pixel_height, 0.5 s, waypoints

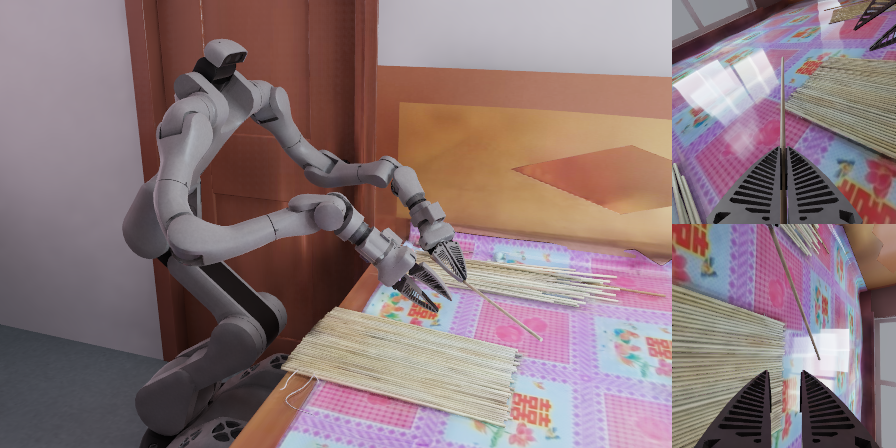R 247 684 1340, 76 64 -11, 61 -77 -19, 39. L 345 730 1580, 43 62 -66, -90 28 -33, 5. Base. Camera 847, 0 34 94, 100 0 0

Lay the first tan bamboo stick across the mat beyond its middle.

R447299164503505515501 L464290124503559478495 B500500500
